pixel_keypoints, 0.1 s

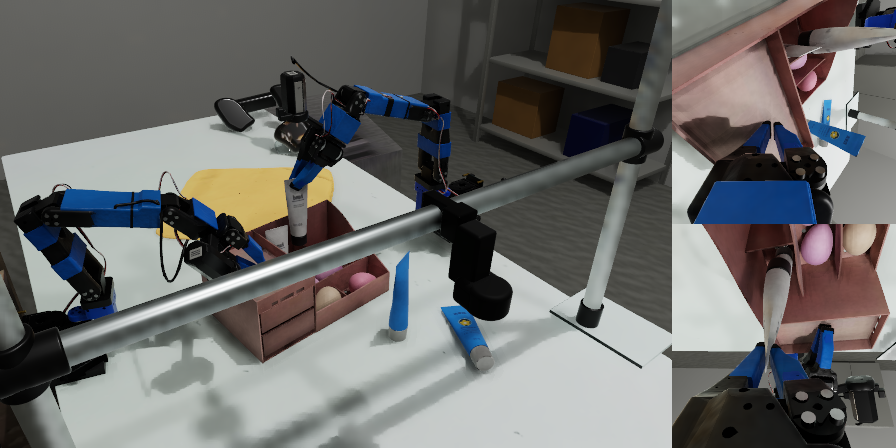R -55 -62 825, -54 82 18, 48 47 -74, 5. L -107 52 778, 68 51 53, 68 -71 -19, 6. Camera 554, 0 -86 -51

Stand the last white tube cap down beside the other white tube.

R504371513463466511468474516 L359499505430553506421568504
